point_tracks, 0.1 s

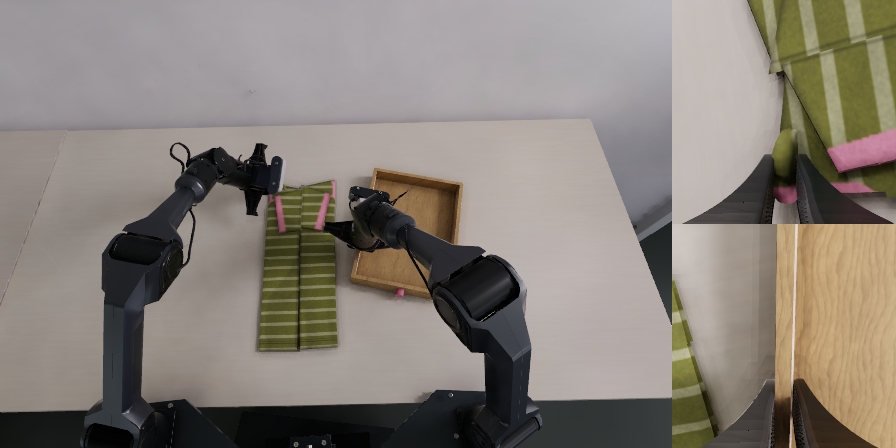R 55 44 942, -5 28 96, 98 22 -1, 9. L -150 -95 1023, 43 9 90, -13 99 -3, 12. Camera 887, -1 -46 -89
0: (366.8, 229.2, 0.827)
1: (354.0, 241.9, 0.942)
2: (366.7, 244.8, 0.942)
10: (243.8, 175.7, 0.915)
11: (273.6, 191.5, 1.023)
12: (275.3, 178.6, 1.024)

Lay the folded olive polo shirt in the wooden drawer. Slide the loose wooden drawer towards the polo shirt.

0: (358.6, 236.7, 0.821)
1: (348.6, 249.4, 0.936)
2: (357.3, 251.9, 0.935)
10: (245.5, 178.0, 0.910)
11: (276.3, 193.4, 1.016)
12: (277.7, 185.3, 1.017)
